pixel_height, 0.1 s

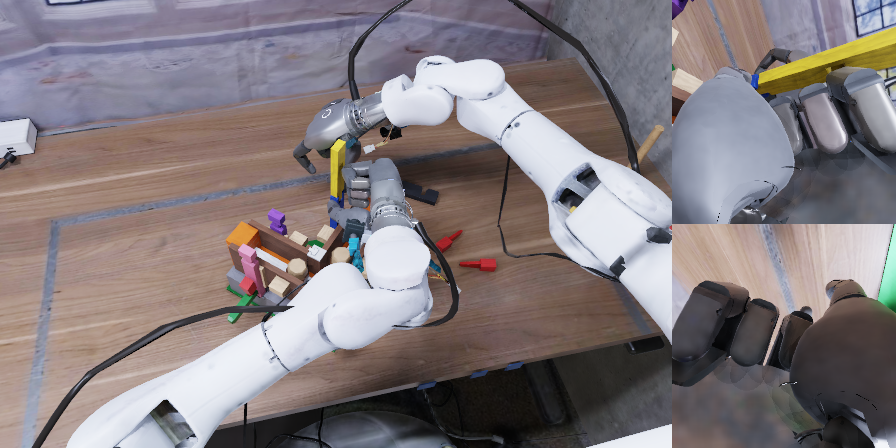R -27 768 634, -7 100 -1, 80 4 -60, 25, tips -31 -140 247, -30 -176 249, -8 -135 151, 11 -139 143, 32 -146 135. L 3 681 516, -72 49 49, 52 -8 85, 20, tips -20 153 238, -20 180 239, 0 141 147, 18 144 139, 35 150 128. Camera 883, 0 83 56, 100 0 0

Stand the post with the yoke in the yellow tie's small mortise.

R322175116500500500499i500500500m500500500 L339202192499500500480t500500500i500501500r500500500
